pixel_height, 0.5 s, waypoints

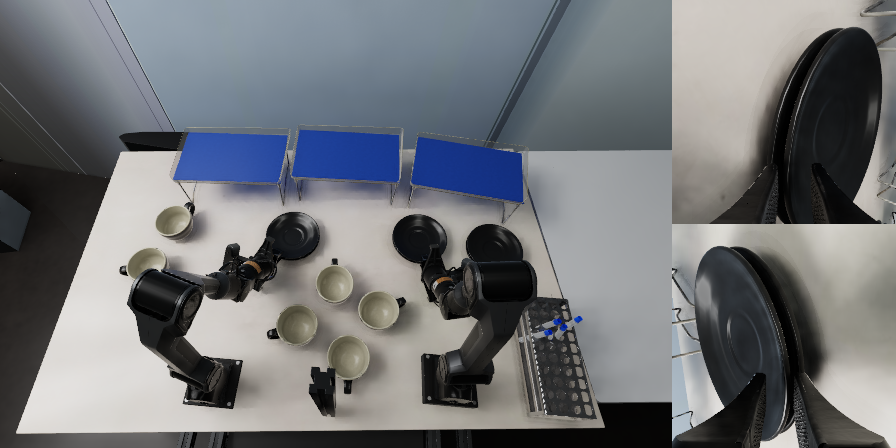R 250 946 431, -7 61 79, 5 80 -60, 17. L -169 945 452, 38 61 70, 29 -80 53, 16. Camera 986, 0 86 50, 100 0 0

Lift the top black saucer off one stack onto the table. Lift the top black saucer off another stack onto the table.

R426261041500500500483 L277255042500500501484
